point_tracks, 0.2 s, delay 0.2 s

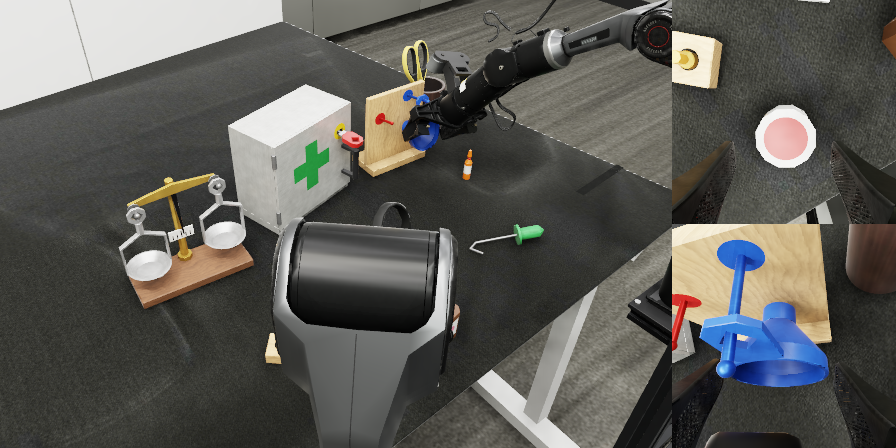R 171 -175 1136, -46 34 82, 85 -10 52, 83. L 44 183 769, -3 59 81, 100 -5 8, 67. Camera 685, -1 -77 -64
0: (467.0, 99.0, 1.037)
1: (404.7, 131.9, 1.109)
2: (447.1, 130.7, 1.162)
10: (378.6, 324.0, 0.673)
11: (404.1, 364.5, 0.773)
12: (336.3, 369.5, 0.766)

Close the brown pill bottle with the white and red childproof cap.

0: (467.0, 99.1, 1.037)
1: (404.6, 131.9, 1.109)
2: (447.2, 130.7, 1.163)
10: (375.3, 336.1, 0.690)
11: (400.1, 373.7, 0.791)
12: (333.3, 379.6, 0.782)
